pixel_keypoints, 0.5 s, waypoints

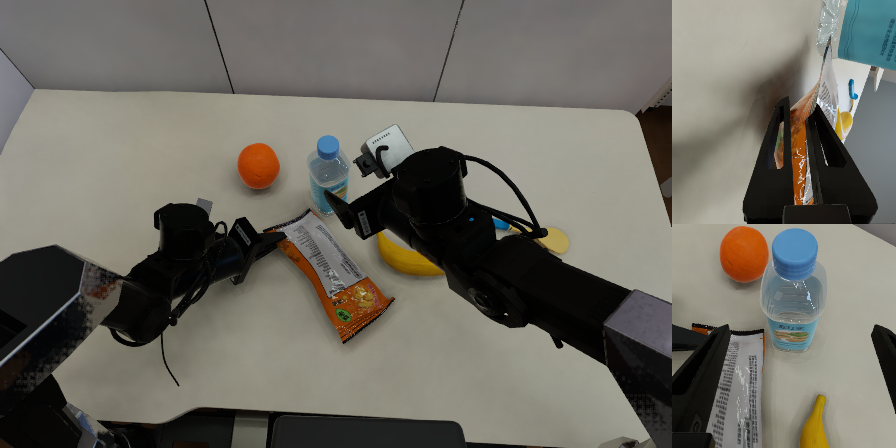R 31 -60 579, -50 -45 74, 82 -51 24, 90. L -93 25 691, 69 -25 68, 41 -64 -65, 12. Camera 665, 0 -43 -90

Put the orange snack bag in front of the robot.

R592503503500481510567415507 L378560501449509490438540511
